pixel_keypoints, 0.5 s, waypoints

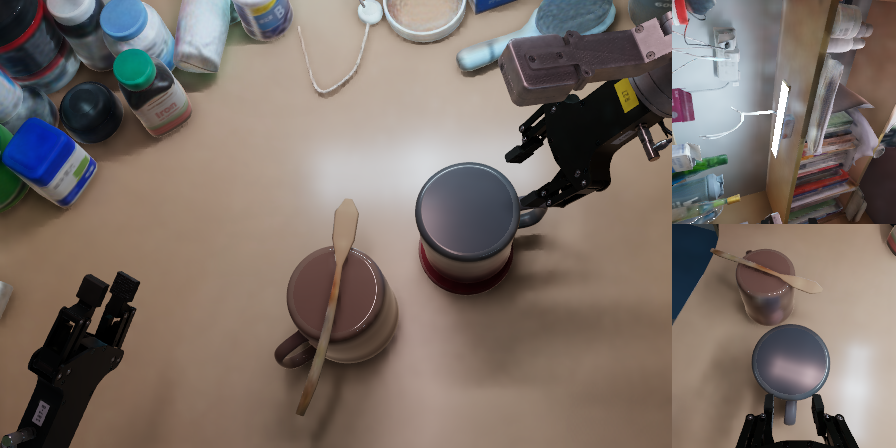R 170 -45 778, -51 44 74, -24 -90 37, 36. L -173 54 675, 42 -90 -13, -29 0 -96, 37. Camera 884, -16 -33 -93

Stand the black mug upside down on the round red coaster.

R798305490704463491681370492 L212811499251610498293602504
